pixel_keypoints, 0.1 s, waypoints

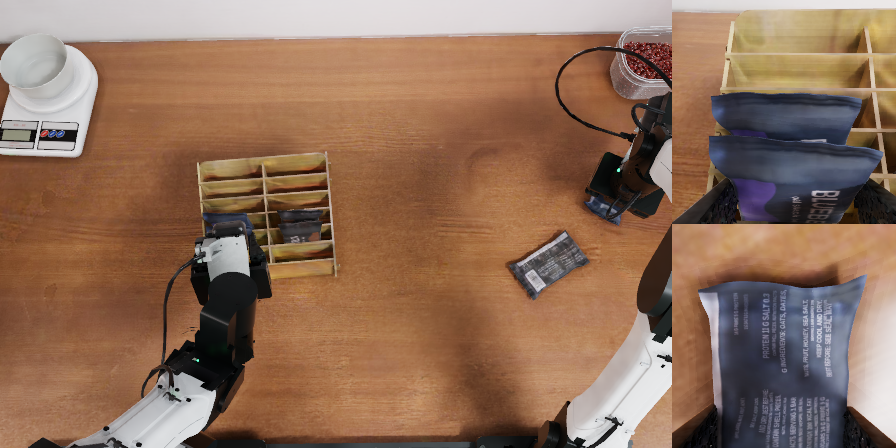R 460 -48 964, 14 17 98, 87 44 -20, 49. L -151 25 848, -10 -72 69, 99 -11 3, 50. Camera 901, -2 -37 -93

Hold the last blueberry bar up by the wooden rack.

R809412466763425470801449471 L394625502419525504376531503
